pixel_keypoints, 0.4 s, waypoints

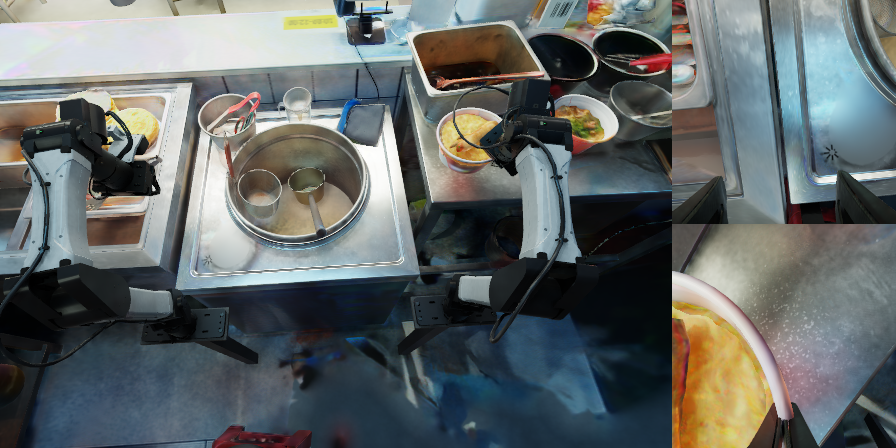R 375 -161 779, 27 -8 96, 64 76 -12, 4. L -431 -78 767, 0 20 98, 100 -1 0, 54. Camera 968, -1 -46 -89

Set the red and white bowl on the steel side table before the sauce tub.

R677391552661401545666408546 L275420500327448500292449500
